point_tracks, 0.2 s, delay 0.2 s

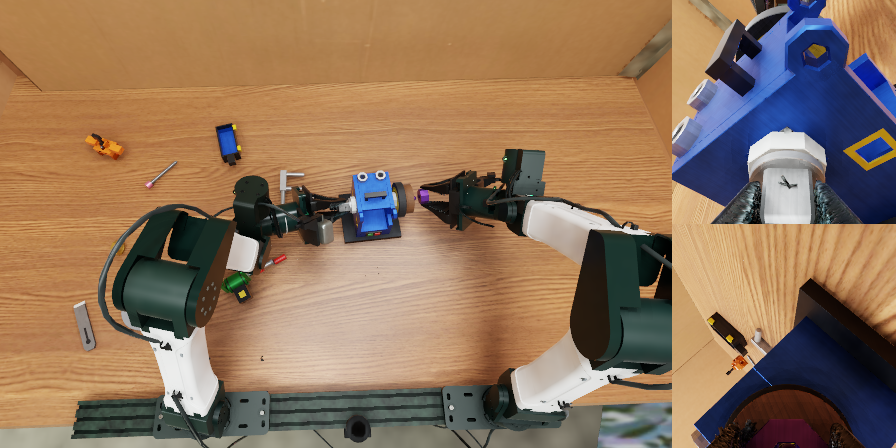R 185 -58 772, -76 -17 62, 12 92 39, 28. L 9 -34 761, 94 -20 26, 9 92 39, 18. Camera 785, 1 -37 -93
0: (487.0, 203.3, 0.698)
1: (426.9, 184.3, 0.763)
2: (427.4, 206.5, 0.782)
10: (281.6, 219.0, 0.729)
11: (341.3, 215.7, 0.768)
12: (339.7, 198.0, 0.754)

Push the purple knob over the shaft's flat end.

0: (484.6, 207.2, 0.696)
1: (425.3, 192.6, 0.767)
2: (425.3, 201.9, 0.775)
10: (281.6, 219.0, 0.729)
11: (340.9, 211.6, 0.765)
12: (340.1, 202.3, 0.757)
